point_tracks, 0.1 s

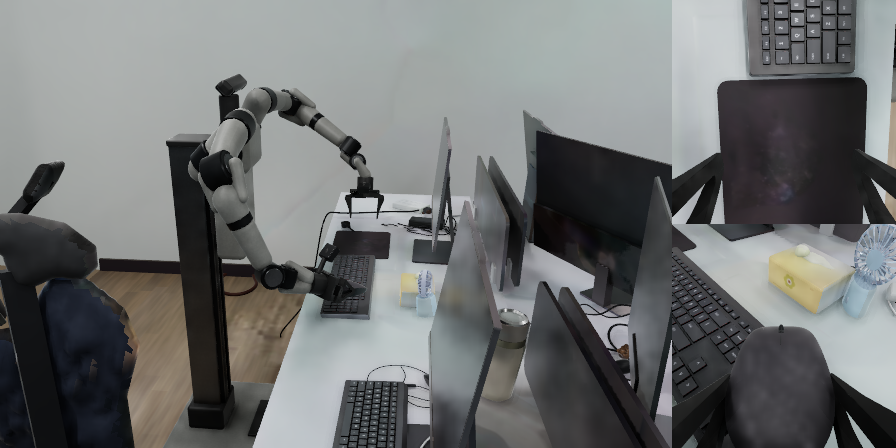R 21 176 1643, 70 18 70, 66 22 -72, 64. L 98 -30 2094, -4 100 0, -99 -4 10, 89. Camera 822, 0 -94 -34
0: (312.0, 282.9, 1.560)
1: (333.5, 283.3, 1.673)
2: (353.8, 292.1, 1.614)
10: (365.3, 181.4, 2.094)
11: (348.5, 214.9, 2.099)
12: (379.5, 216.1, 2.089)

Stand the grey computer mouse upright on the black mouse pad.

0: (320.4, 268.6, 1.599)
1: (339.3, 272.0, 1.710)
2: (354.3, 276.4, 1.674)
10: (364.0, 182.0, 2.089)
11: (346.8, 215.3, 2.081)
12: (378.2, 216.4, 2.070)
